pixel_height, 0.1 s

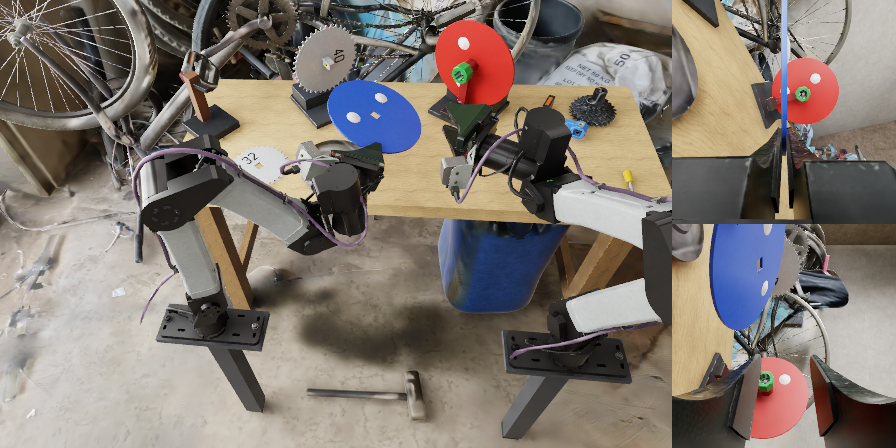R 171 604 716, -80 2 59, -1 -100 2, 47. L 32 651 701, 9 -4 99, 34 -94 -7, 4. Camera 1332, -5 78 62, 100 6 0

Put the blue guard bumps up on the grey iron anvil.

R450118735502500501499 L379130726493509467496
